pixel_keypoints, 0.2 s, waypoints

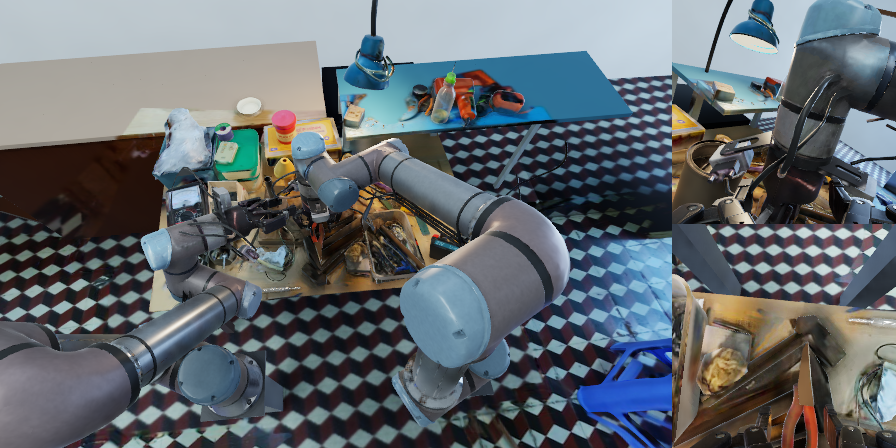R -46 16 1001, 5 62 78, -98 18 -8, 45. L -123 -46 852, 78 -33 53, 62 39 -68, 64. Camera 1006, -1 -50 -86

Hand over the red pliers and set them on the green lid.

R479471505495508504471515504 L405496495460485498442463494
